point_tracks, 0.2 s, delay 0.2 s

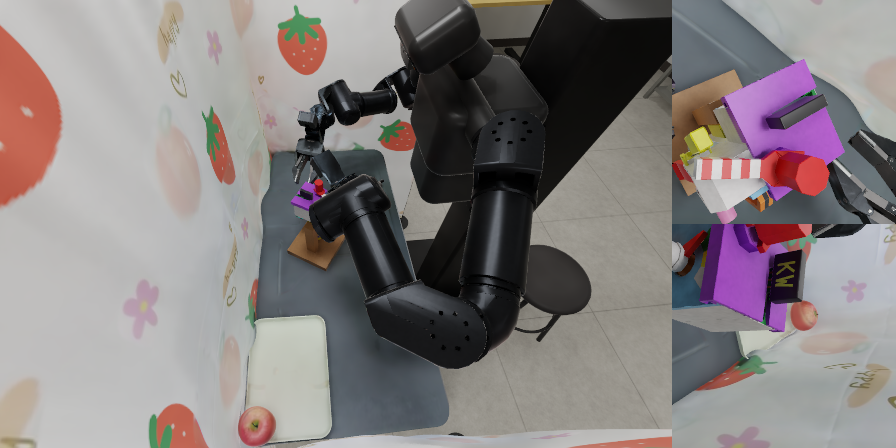R -99 -133 959, -22 96 -15, -97 -20 15, 34. L -24 -16 823, -34 16 93, 81 -46 38, 20. Camera 956, 0 -56 -83
0: (312.8, 144.1, 0.978)
1: (312.1, 182.0, 0.955)
2: (295.2, 178.9, 0.963)
10: (343.4, 208.4, 0.711)
11: (333.0, 214.5, 0.830)
12: (320.5, 221.4, 0.815)

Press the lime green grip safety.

0: (318.8, 155.4, 1.001)
1: (313.6, 193.0, 0.986)
2: (298.2, 188.1, 0.999)
10: (354.7, 222.0, 0.737)
11: (340.5, 220.6, 0.855)
12: (328.8, 227.6, 0.840)
